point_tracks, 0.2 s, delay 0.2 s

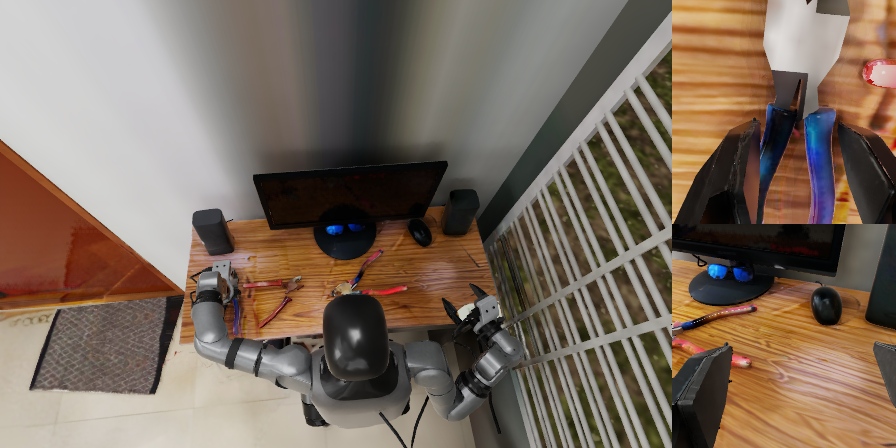R 318 182 970, -45 -63 63, 89 -40 23, 80. L -311 214 1107, -2 30 95, 99 -12 6, 42. Camera 1098, -1 -46 -89
0: (491.7, 332.0, 0.894)
1: (443.0, 302.8, 0.959)
2: (474.3, 285.8, 0.982)
10: (219.6, 291.1, 0.993)
11: (241.3, 295.0, 1.109)
12: (220.2, 297.6, 1.105)

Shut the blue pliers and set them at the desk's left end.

0: (491.7, 332.0, 0.894)
1: (443.0, 302.9, 0.959)
2: (474.3, 285.8, 0.982)
10: (220.4, 290.0, 0.996)
11: (234.9, 294.1, 1.111)
12: (228.1, 295.0, 1.110)
